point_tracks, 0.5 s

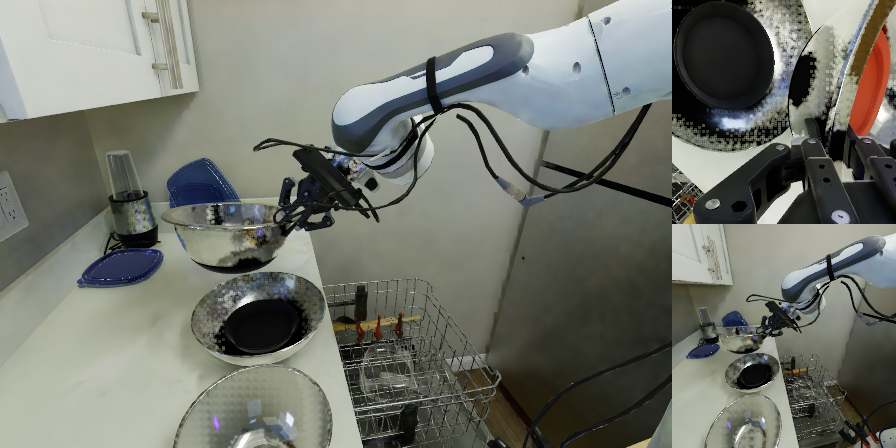R -105 6 675, -65 68 33, -71 -70 4, 20. Camera 505, 2 -91 -41
0: (322.6, 185.5, 0.636)
1: (292.5, 233.8, 0.675)
2: (278.9, 220.3, 0.676)

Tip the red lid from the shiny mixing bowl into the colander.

0: (339.5, 203.7, 0.495)
1: (292.2, 265.4, 0.504)
2: (283.9, 256.3, 0.510)
